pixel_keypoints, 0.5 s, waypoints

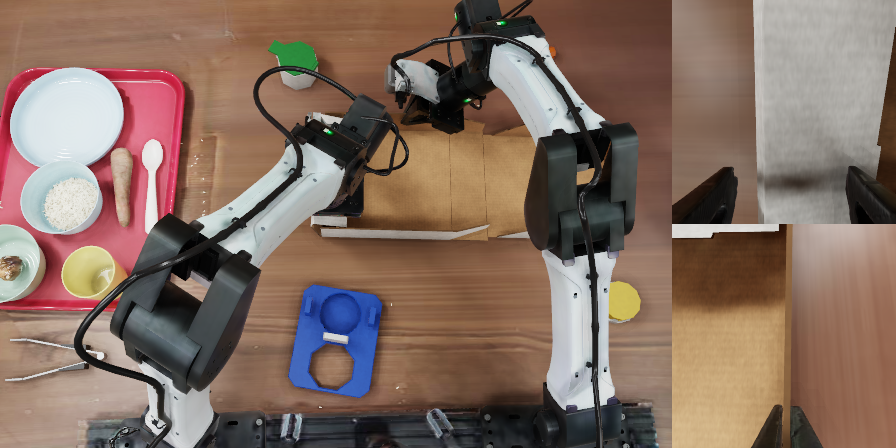R 117 -170 951, -56 26 78, 3 -94 33, 2. L -20 -37 891, -9 12 99, 100 2 9, 53. Camera 905, -1 -29 -96

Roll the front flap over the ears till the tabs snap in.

R627293500572350501572335499 L470441504506467496456467510
